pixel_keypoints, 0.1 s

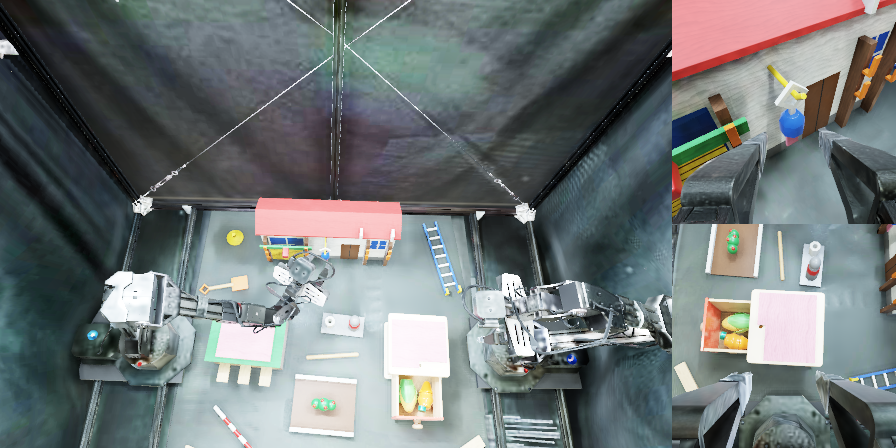R 293 206 902, -46 38 80, 0 -90 43, 45. L -45 101 1179, 49 -56 67, 85 49 -20, 39. Camera 1238, 2 -43 -90

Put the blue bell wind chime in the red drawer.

R691632500646678498641626501 L464594516495557515480543514
